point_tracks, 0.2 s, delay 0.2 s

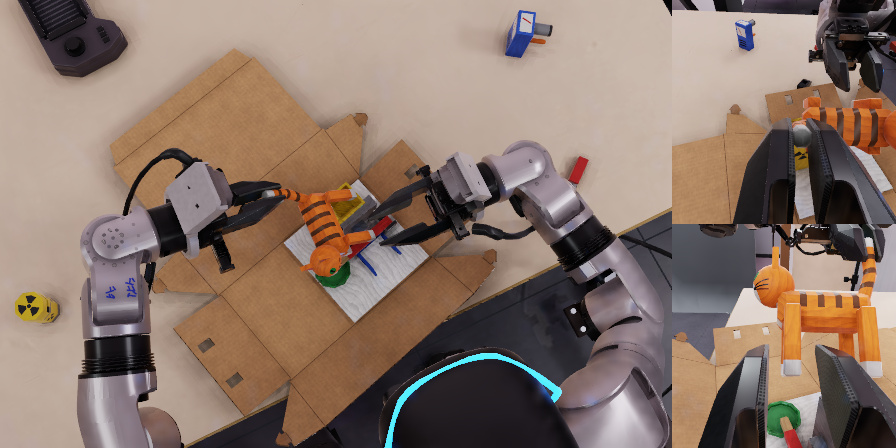R 52 4 803, -91 39 -11, -41 -89 20, 27. L -66 -30 764, 86 -31 40, 41 89 -21, 9. Camera 918, 0 -22 -98
0: (481.6, 185.1, 0.816)
1: (392.8, 247.2, 0.798)
2: (374.6, 208.7, 0.807)
10: (162.1, 231.2, 0.716)
11: (278.5, 207.3, 0.760)
12: (267.2, 182.4, 0.767)

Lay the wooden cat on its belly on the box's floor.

0: (493.7, 180.7, 0.818)
1: (405.1, 242.6, 0.801)
2: (386.5, 203.1, 0.810)
10: (162.1, 231.2, 0.716)
11: (276.7, 203.3, 0.761)
12: (269.1, 186.4, 0.766)
